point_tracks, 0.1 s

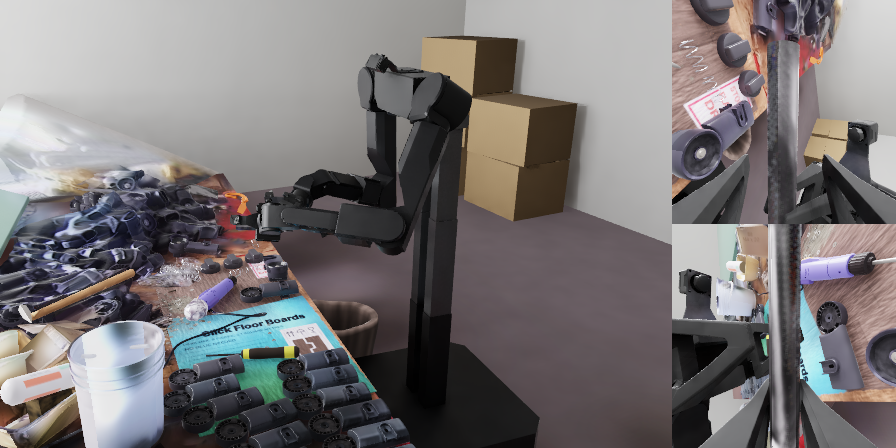R -162 8 1772, -44 68 -58, 5 66 75, 22. L -204 5 1763, -23 12 97, 3 -99 13, 56. Base. Camera 796, 0 -94 -34
0: (300.0, 199.4, 1.842)
1: (279.6, 221.8, 1.757)
2: (281.3, 231.4, 1.788)
10: (270.7, 220.3, 1.647)
11: (266.0, 212.6, 1.768)
12: (264.8, 238.7, 1.758)
base: (0.000, 0.000, 0.000)

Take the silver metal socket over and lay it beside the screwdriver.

0: (299.9, 199.4, 1.842)
1: (280.0, 224.3, 1.765)
2: (280.7, 228.8, 1.780)
10: (270.7, 220.3, 1.647)
11: (265.9, 212.9, 1.768)
12: (264.8, 238.4, 1.758)
